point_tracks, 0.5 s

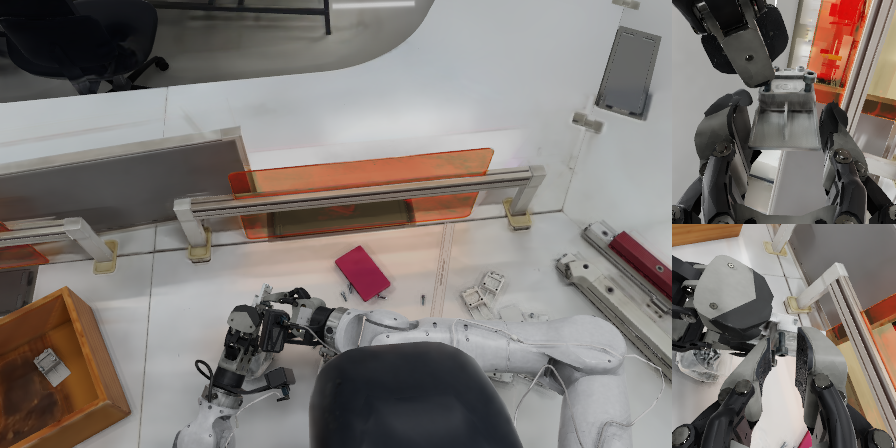R -127 153 1008, -85 -19 49, 20 -98 -3, 18. L -159 174 1031, 34 -92 21, 20 29 94, 48. Camera 1257, -2 -50 -87
0: (321.7, 322.1, 0.949)
1: (266.9, 314.4, 1.008)
2: (270.8, 294.8, 1.007)
10: (230.8, 373.9, 1.006)
11: (260.1, 315.8, 1.063)
12: (248.1, 311.2, 0.999)

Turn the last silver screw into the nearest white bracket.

0: (330.3, 323.4, 0.993)
1: (268.7, 315.5, 1.018)
2: (272.8, 296.2, 1.013)
10: (230.9, 374.0, 1.006)
11: (256.5, 314.5, 1.042)
12: (252.2, 312.9, 1.019)
